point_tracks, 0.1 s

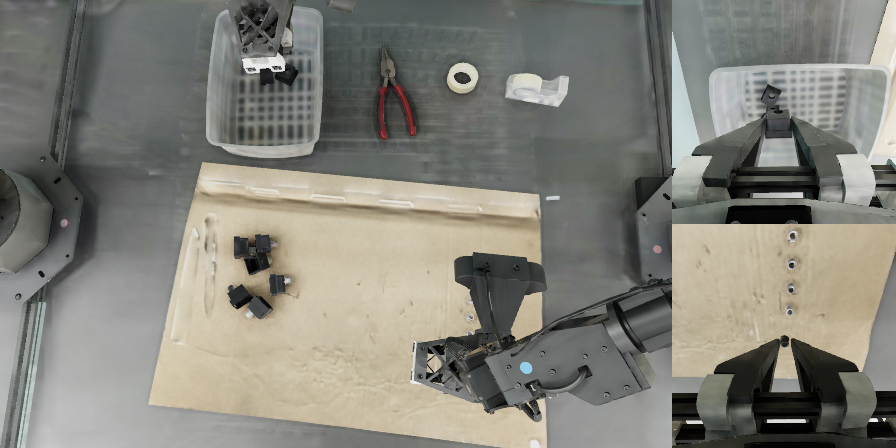R 160 176 712, 2 22 97, 99 10 -4, 7. L -70 -232 750, 16 24 96, -2 97 -24, 23. Camera 788, -4 -24 -97
0: (491.9, 371.3, 0.595)
1: (456.9, 368.0, 0.713)
2: (479.6, 370.5, 0.712)
10: (253.8, -17.7, 0.635)
11: (280.3, 57.3, 0.745)
12: (281.8, 27.1, 0.755)

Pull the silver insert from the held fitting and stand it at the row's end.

0: (494.4, 372.2, 0.597)
1: (463.8, 368.9, 0.715)
2: (480.3, 370.9, 0.713)
10: (252.8, -21.5, 0.632)
11: (280.6, 45.5, 0.745)
12: (281.1, 31.4, 0.749)
